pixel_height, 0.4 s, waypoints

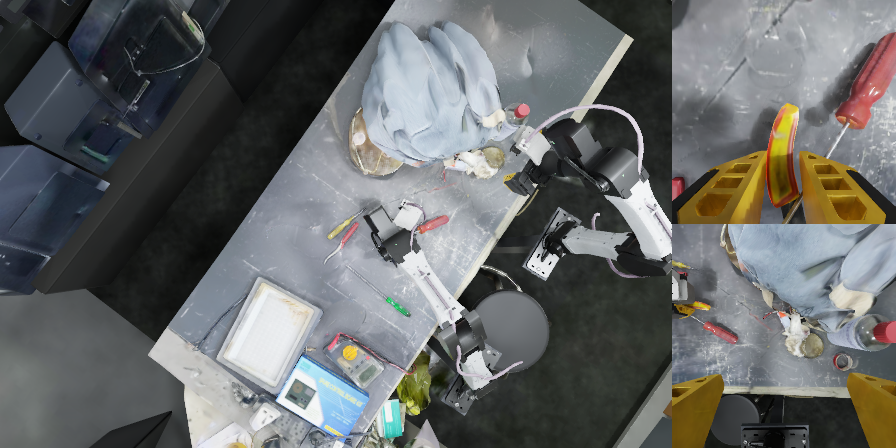R 431 1058 214, -38 90 23, 55 2 83, 94. L 180 1301 65, 22 94 26, 88 -7 -47, 24. Camera 1356, 0 100 6, 100 0 0

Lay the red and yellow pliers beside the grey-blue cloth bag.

R520161298500500500500 L447228063526580472476
